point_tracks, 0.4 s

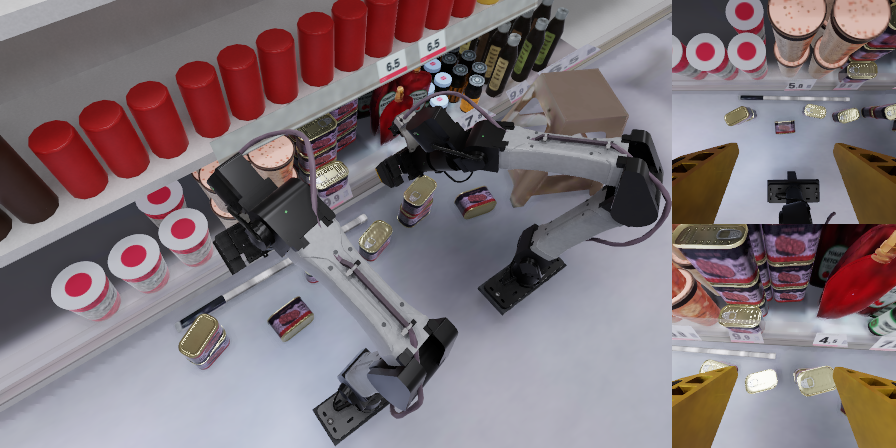R 143 -145 994, -43 -10 90, 79 -53 32, 94. L -125 21 755, -25 12 96, 82 -50 27, 94. Camera 1060, 0 -52 -86
0: (434.3, 156.9, 0.886)
1: (380.9, 171.3, 0.976)
2: (419.0, 146.7, 1.012)
10: (269.4, 228.9, 0.640)
11: (290.4, 219.7, 0.771)
12: (232.0, 254.1, 0.740)

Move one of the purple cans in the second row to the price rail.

0: (410.4, 176.8, 0.910)
1: (359.9, 183.9, 1.000)
2: (399.2, 160.2, 1.033)
